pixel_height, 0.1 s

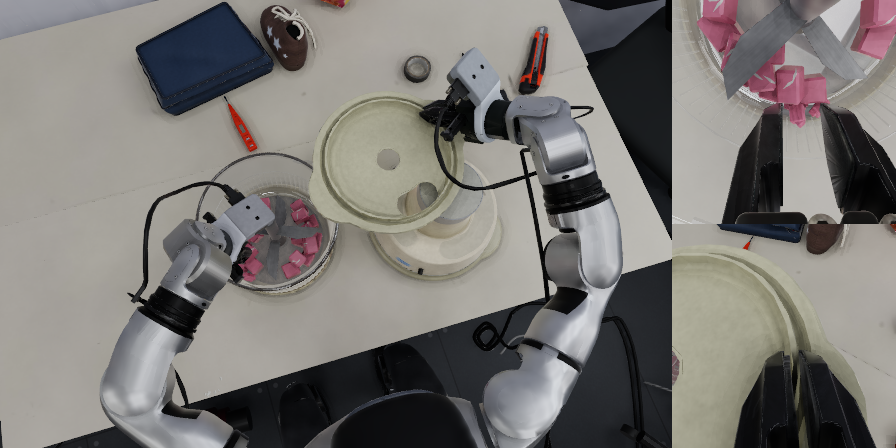R 135 624 327, -70 59 41, 59 14 80, 7. L -149 728 145, 13 98 17, 69 3 -72, 20. Camera 831, 0 97 25, 100 0 0

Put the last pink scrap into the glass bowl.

R442103220500513500493 L235247133499500500501
